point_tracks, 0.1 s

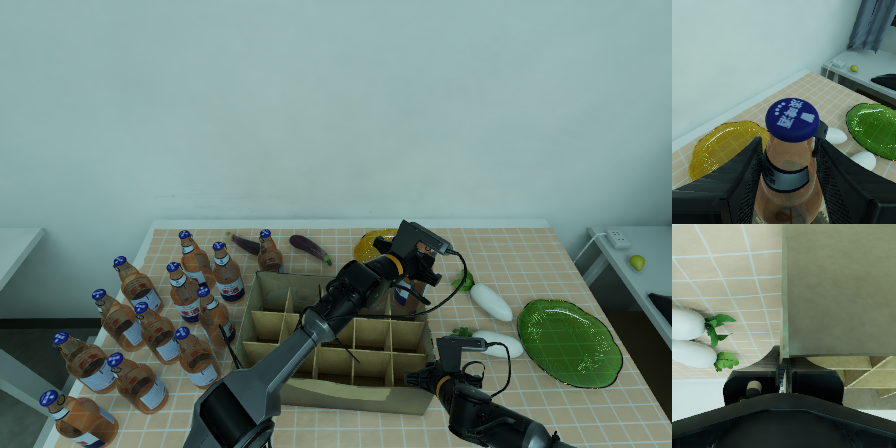R 208 306 767, 3 9 100, -100 -5 3, 4. L 178 55 743, 62 -18 77, 73 50 -47, 40. Camera 905, 1 -71 -71
0: (450.1, 388.0, 0.647)
1: (439.5, 368.1, 0.766)
2: (428.1, 367.5, 0.767)
10: (393.3, 266.4, 0.651)
11: (434.5, 258.6, 0.729)
12: (410.2, 243.2, 0.757)

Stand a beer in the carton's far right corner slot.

0: (450.0, 387.9, 0.647)
1: (438.4, 368.0, 0.767)
2: (429.0, 367.4, 0.767)
10: (393.1, 270.5, 0.654)
11: (426.3, 256.4, 0.740)
12: (418.1, 251.2, 0.750)
